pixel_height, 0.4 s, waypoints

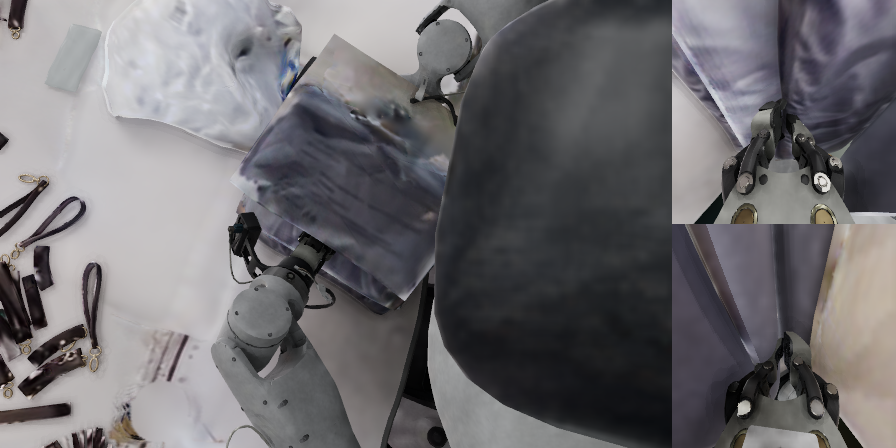R 52 843 254, -47 54 -70, 26 84 47, 0. L -14 831 172, 37 64 67, 37 -76 53, 0. Camera 944, 0 98 21, 100 0 0

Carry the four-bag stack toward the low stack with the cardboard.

R383168107496516500500 L340191110500520499500
